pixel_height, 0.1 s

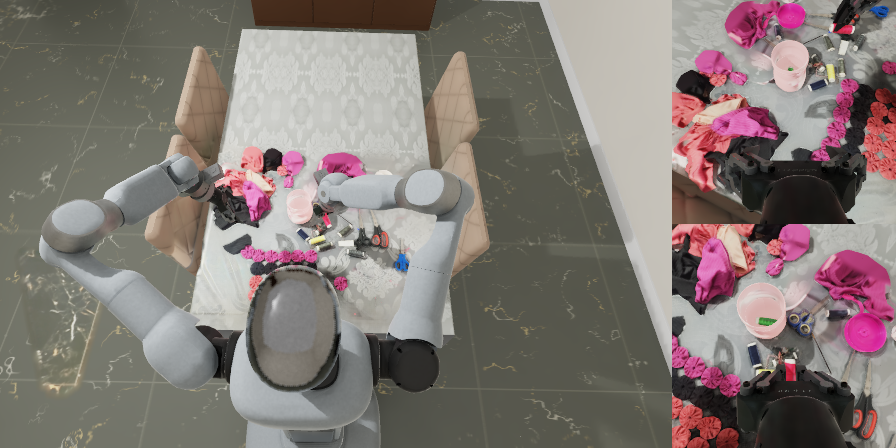R -14 1223 685, -11 96 27, 90 -3 45, 14. L -305 1191 680, 36 92 15, 37 0 -93, 101. Camera 1361, 2 88 47, 100 -2 0

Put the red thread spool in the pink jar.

R310202154504509504486 L239210170500500500501
